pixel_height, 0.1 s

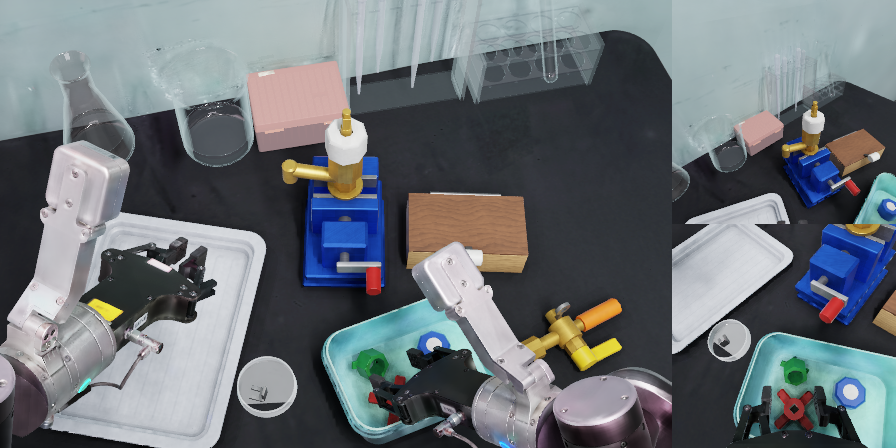R 64 778 317, -51 70 51, 78 13 61, 41. L -128 638 365, 39 51 77, 89 0 -45, 12. Camera 852, 0 85 53, 100 0 0

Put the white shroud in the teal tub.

R398322114504494500515 L186257215500500500501
